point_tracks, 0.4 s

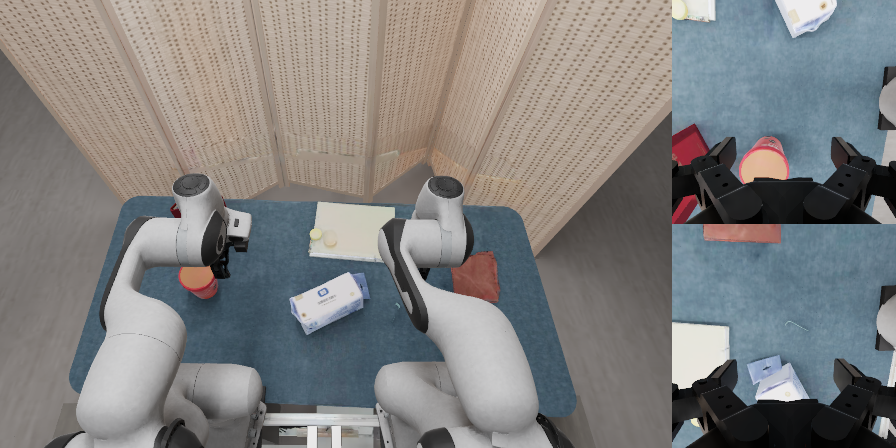R 210 100 1056, -1 53 85, -1 85 -53, 85. L -282 93 1046, -1 52 85, -1 85 -52, 85. Camera 1261, 1 -52 -86
0: (424.1, 239.1, 0.954)
1: (413.1, 244.3, 1.084)
2: (416.8, 279.8, 1.028)
10: (217.6, 237.0, 0.943)
11: (225.6, 277.9, 1.018)
12: (231.7, 241.9, 1.073)

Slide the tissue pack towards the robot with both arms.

0: (407.4, 235.5, 1.017)
1: (398.1, 254.5, 1.127)
2: (403.0, 272.2, 1.087)
10: (227.4, 245.7, 0.977)
11: (239.5, 280.5, 1.054)
12: (240.9, 261.1, 1.091)
